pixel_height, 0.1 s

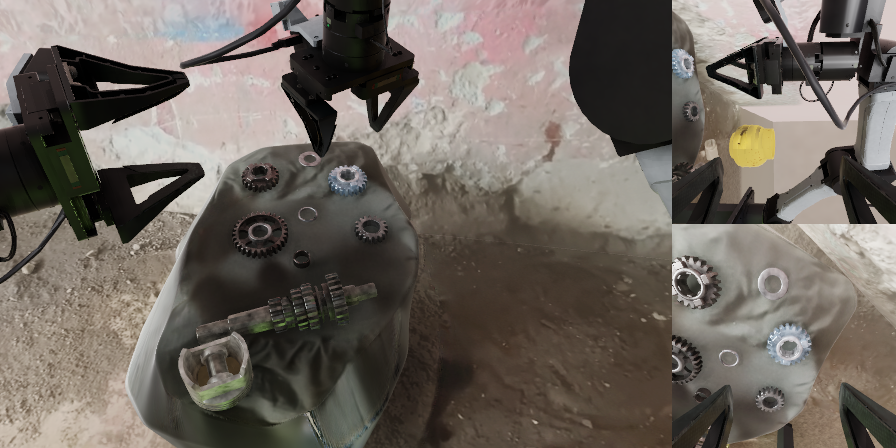R 20 327 422, -2 100 2, 82 1 57, 72. L -113 233 295, 87 5 48, 6 -100 -1, 81. Camera 408, 2 75 66, 100 -2 0

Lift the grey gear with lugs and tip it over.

R351136079497500497499 L178120189506504496499
